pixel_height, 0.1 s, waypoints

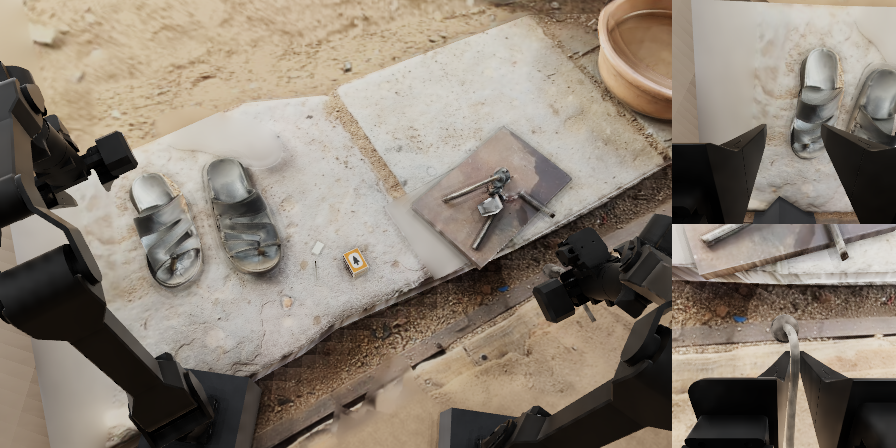R 406 839 284, -5 94 34, 90 -10 42, 7. L -393 714 386, -4 99 9, 87 -1 49, 50. Camera 905, 0 91 42, 100 0 0

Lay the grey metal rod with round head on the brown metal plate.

R570274072501499499493 L089194192499500499499
